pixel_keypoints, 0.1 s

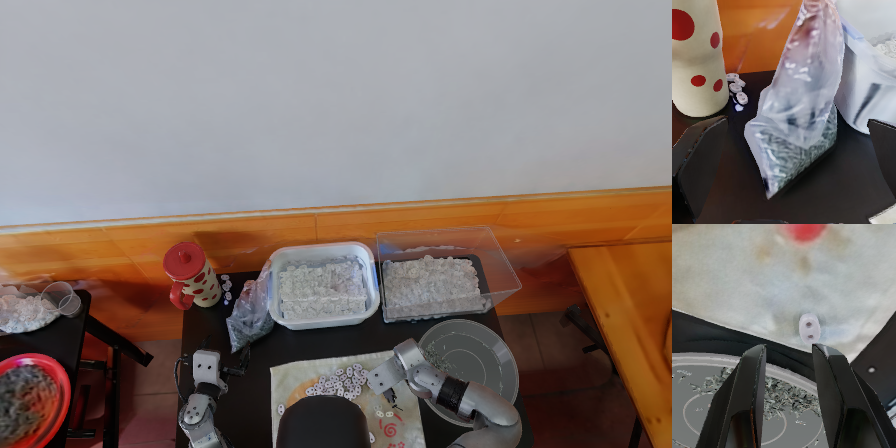R 161 339 998, 10 48 87, -42 -77 48, 24. L -234 259 954, 19 -67 72, 98 14 -13, 82. Camera 1076, 1 -49 -87

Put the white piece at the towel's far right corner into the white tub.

R574699499575726502566703499
